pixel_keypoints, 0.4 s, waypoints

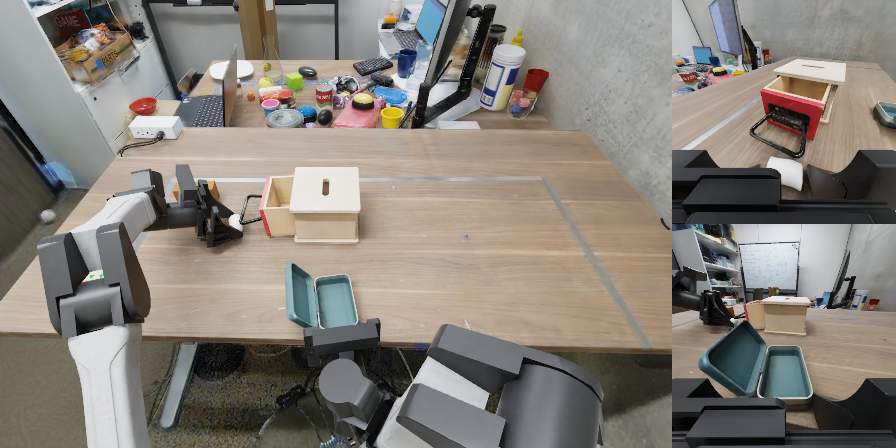R 5 197 654, -13 -61 78, 99 -11 7, 70. L -244 3 826, 85 -10 52, 45 65 -61, 71. Camera 621, -1 -69 -73

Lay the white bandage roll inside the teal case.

R512749500490658502516653498 L345511504406524500394484506
